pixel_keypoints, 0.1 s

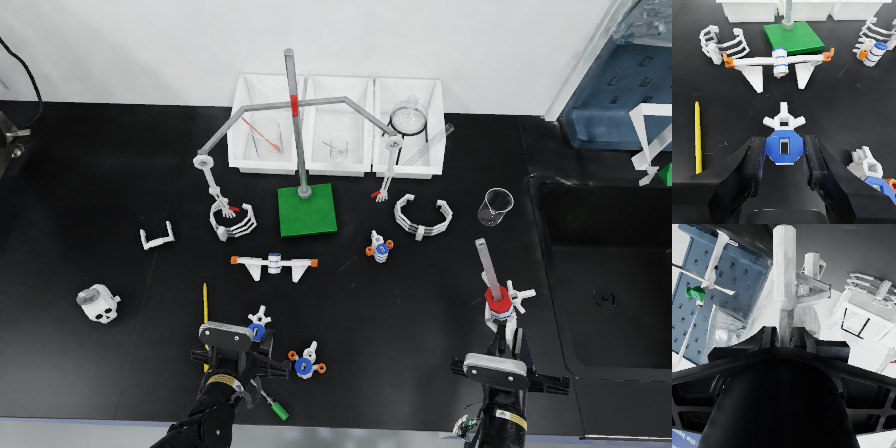R 274 175 686, 34 -72 61, -88 -1 48, 8. L -143 194 767, 18 -40 90, 98 15 -13, 31. Camera 839, 0 -47 -88

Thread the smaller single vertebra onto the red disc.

R675782500682668505669667499 L401731468441660469430655467
